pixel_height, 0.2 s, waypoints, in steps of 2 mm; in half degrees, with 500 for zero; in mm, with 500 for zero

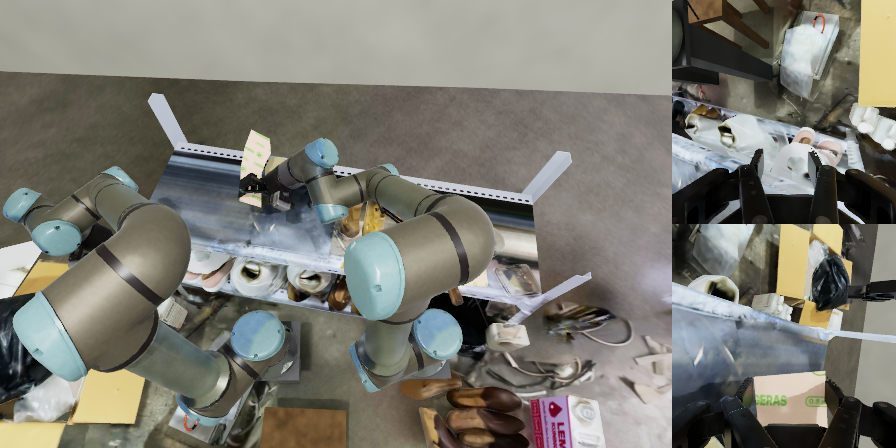R -232 891 566, -71 71 3, -71 -70 -5, 76. L -550 958 406, 39 92 -1, -92 39 1, 50. Camera 1605, 1 88 48, 100 -2 0

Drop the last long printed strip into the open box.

R252199357500500500490 L157237339500500491501
